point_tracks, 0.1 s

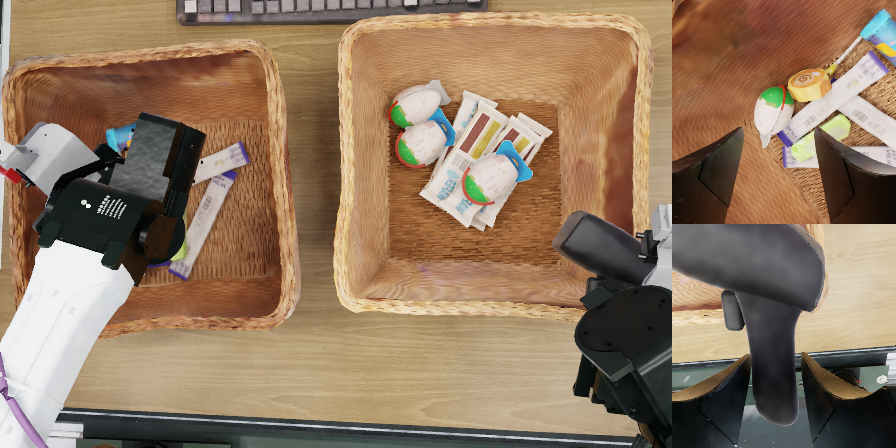R 245 104 592, 13 -37 92, 99 9 -11, 40. L -254 1 768, -60 -15 79, 54 -80 27, 57. Camera 855, -11 -3 -99
0: (657.7, 431.2, 0.482)
1: (581.0, 338.5, 0.596)
2: (651.5, 346.1, 0.589)
10: (152.7, 242.6, 0.673)
11: (133.2, 198.2, 0.778)
12: (90.2, 252.3, 0.757)

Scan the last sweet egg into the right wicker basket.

0: (657.3, 430.6, 0.482)
1: (604.0, 340.7, 0.594)
2: (627.6, 343.2, 0.591)
10: (150.7, 253.6, 0.688)
11: (136.9, 206.2, 0.794)
12: (91.7, 256.1, 0.774)
